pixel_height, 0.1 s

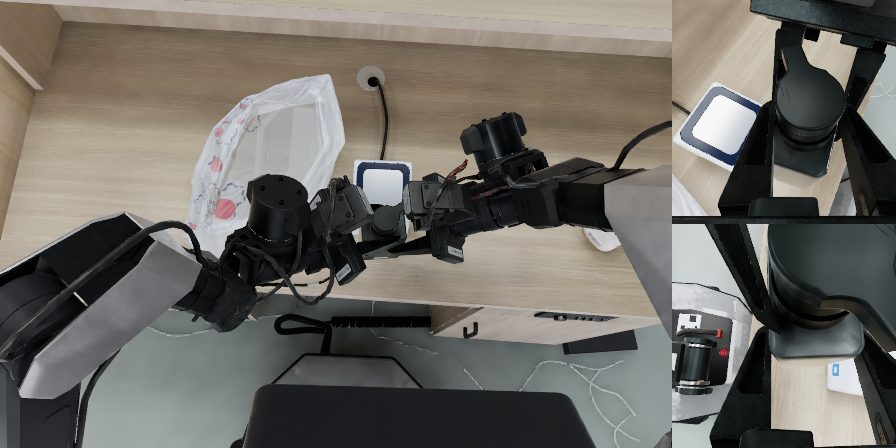R 82 682 205, -77 64 -6, -7 1 100, 43. L 62 642 204, 85 41 34, 38 -1 -93, 35. Camera 832, 0 95 30, 100 0 0

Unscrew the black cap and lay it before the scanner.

R394234150500499500457 L383227189500481500465
